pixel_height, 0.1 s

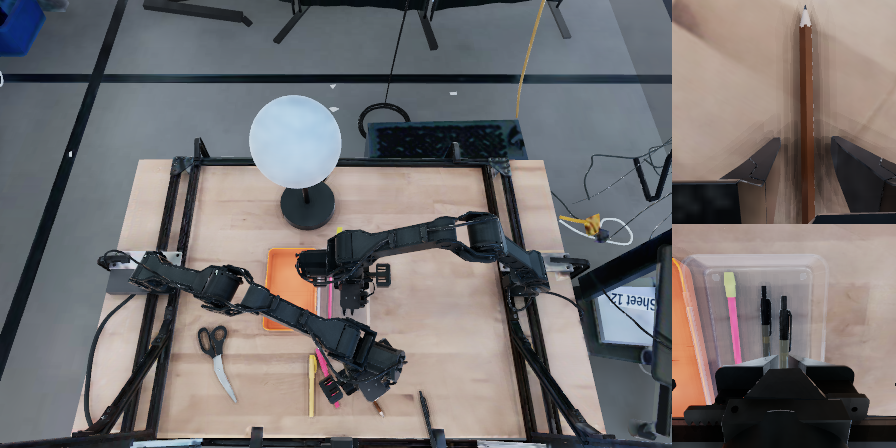R 33 984 287, 6 100 1, 100 -6 -2, 9. L 56 1021 58, 19 93 -33, -84 -2 -54, 29. Camera 1033, -1 91 41, 100 1 0

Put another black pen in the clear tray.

R351286023500499501491 L363383009500499502501
